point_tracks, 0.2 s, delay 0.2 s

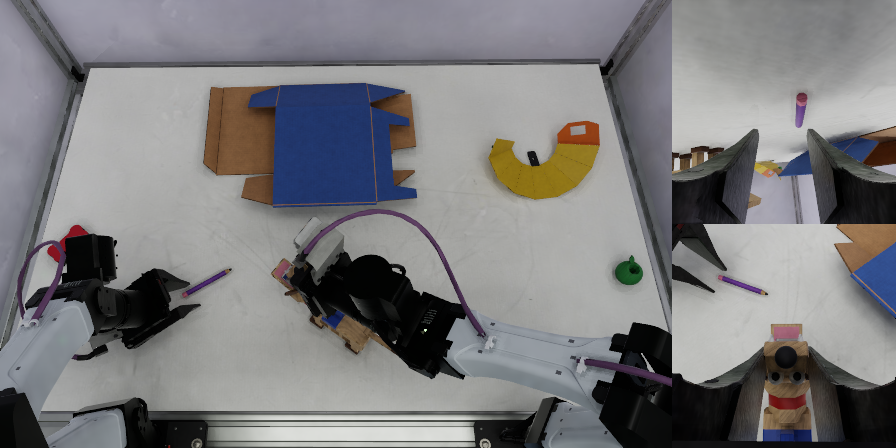R -56 71 768, -76 -36 54, 59 -73 34, 32. L -256 126 867, 27 16 95, -48 -83 28, 40. Camera 869, -1 -42 -91
0: (361.7, 307.6, 0.703)
1: (287.8, 285.1, 0.759)
2: (308.9, 258.6, 0.776)
10: (140.0, 296.8, 0.753)
11: (178.0, 283.1, 0.875)
12: (192.1, 314.0, 0.859)

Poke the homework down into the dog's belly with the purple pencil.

0: (361.7, 307.5, 0.703)
1: (289.1, 283.4, 0.760)
2: (307.8, 260.0, 0.775)
10: (135.5, 294.4, 0.750)
11: (172.3, 278.9, 0.873)
12: (187.5, 309.5, 0.858)
